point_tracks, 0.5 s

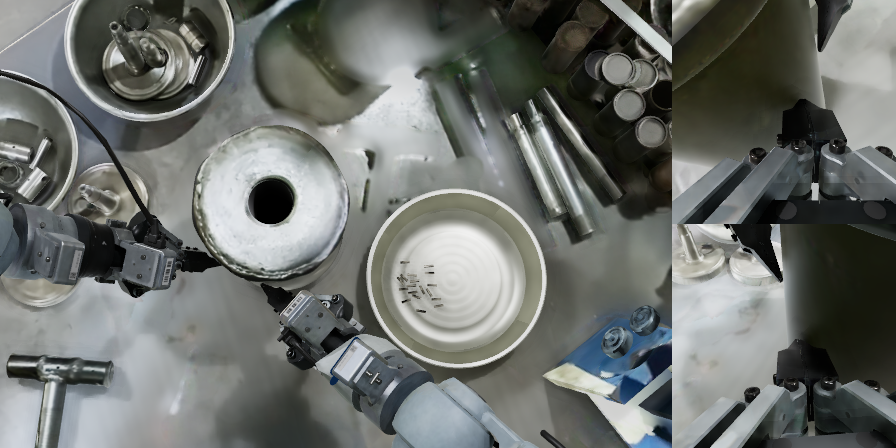R -82 76 1047, -63 -43 65, 63 -77 10, 0. L -138 45 1040, 75 11 65, -21 97 8, 0. Camera 1160, 0 -15 -99
0: (329.7, 340.3, 0.969)
1: (261.0, 294.8, 1.046)
2: (271.8, 281.6, 1.048)
10: (125.1, 253.0, 0.961)
11: (216.1, 270.7, 1.040)
12: (219.6, 254.1, 1.039)

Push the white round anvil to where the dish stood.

0: (330.4, 338.4, 0.967)
1: (261.5, 292.9, 1.045)
2: (272.4, 279.7, 1.047)
10: (123.0, 255.1, 0.961)
11: (214.2, 272.9, 1.040)
12: (217.8, 255.9, 1.038)
